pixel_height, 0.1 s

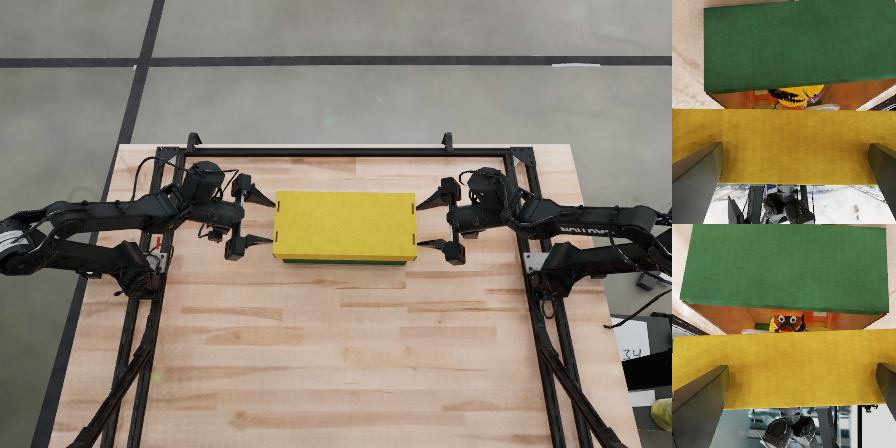R 177 933 413, -85 52 7, -3 9 -100, 80. L -160 931 422, 85 52 3, 2 -8 100, 79. Camera 1047, -1 91 41, 100 1 0

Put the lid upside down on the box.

R420223117497499501501 L271220118497501499501
